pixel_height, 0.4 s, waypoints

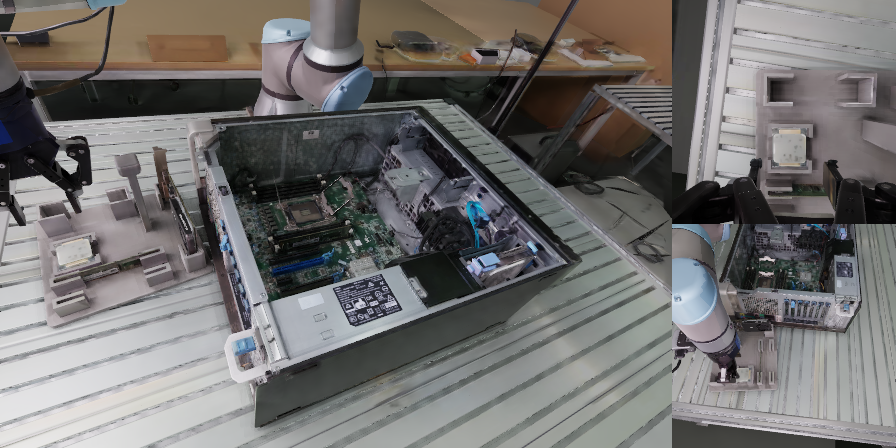R -317 381 323, 0 100 0, 84 0 54, 55. Camera 491, 13 72 68, 98 -18 0

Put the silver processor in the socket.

R071248031500501500501
